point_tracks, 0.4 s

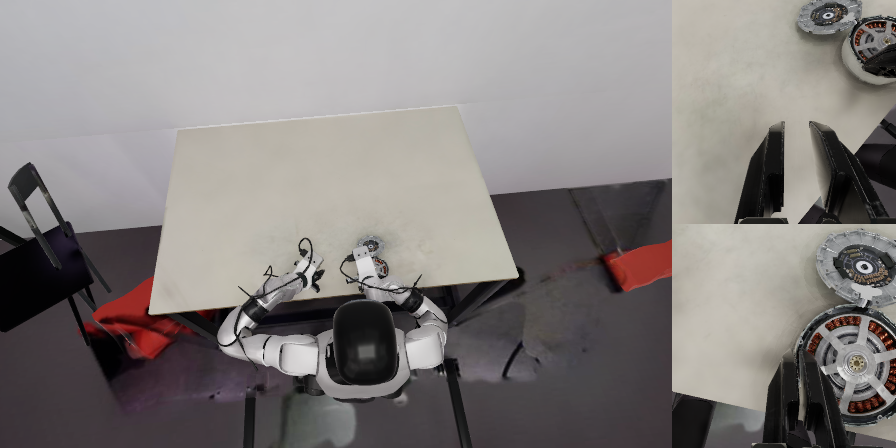R 81 156 1138, -16 -17 97, 96 -27 11, 4. L -49 141 1096, 49 -17 86, 77 55 -33, 18. Camera 1114, -2 -48 -88
0: (370.7, 285.2, 1.022)
1: (357.6, 273.6, 1.137)
2: (364.6, 271.5, 1.140)
10: (297.8, 281.4, 0.993)
11: (324.8, 273.1, 1.090)
12: (315.6, 265.9, 1.102)

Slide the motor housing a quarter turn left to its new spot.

0: (370.5, 285.2, 1.022)
1: (357.9, 273.5, 1.137)
2: (363.8, 271.7, 1.140)
10: (297.8, 281.4, 0.993)
11: (324.8, 273.1, 1.090)
12: (315.5, 265.9, 1.102)
